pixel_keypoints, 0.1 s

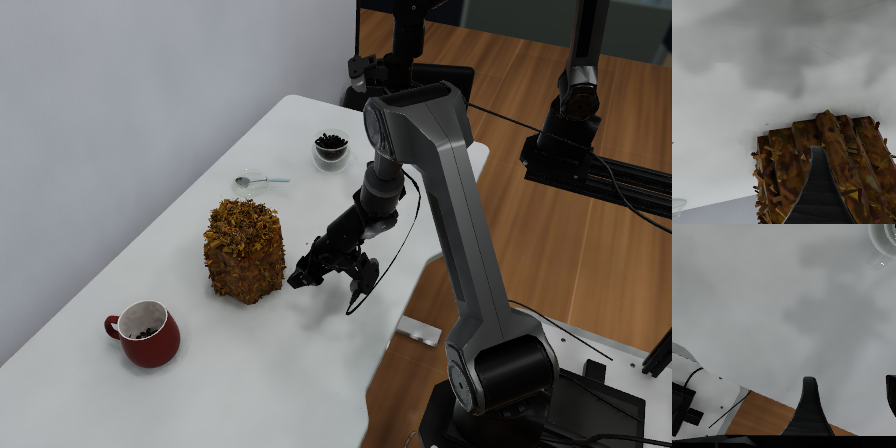R 116 -221 1041, 0 72 70, -3 -70 71, 52. L -63 91 928, -62 50 60, -37 50 -79, 46. Camera 780, 0 -71 -71

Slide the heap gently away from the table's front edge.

R561257500558355498554324502 L513517475462582473478548479
